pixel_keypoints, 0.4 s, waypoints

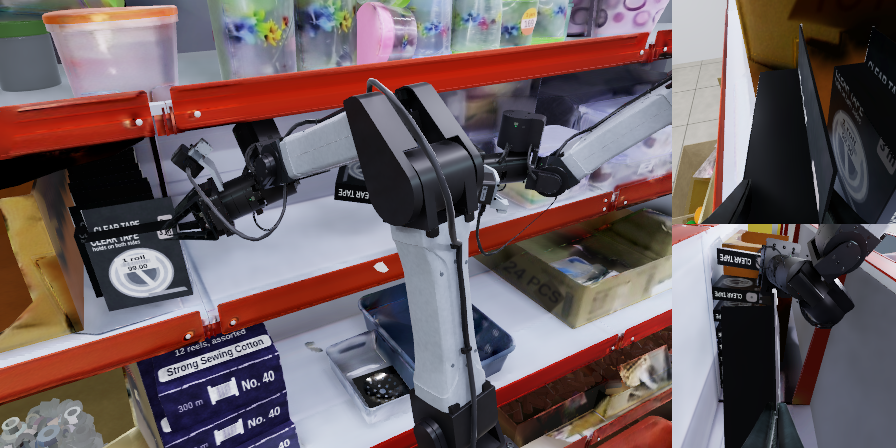R 153 -81 810, -95 12 -27, 4 -84 -54, 2. L -243 5 690, -91 41 -9, -25 -36 90, 29. Camera 758, -4 -89 -45

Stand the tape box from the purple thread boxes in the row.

R648420500587436499589423502 L405457505330499490330513505
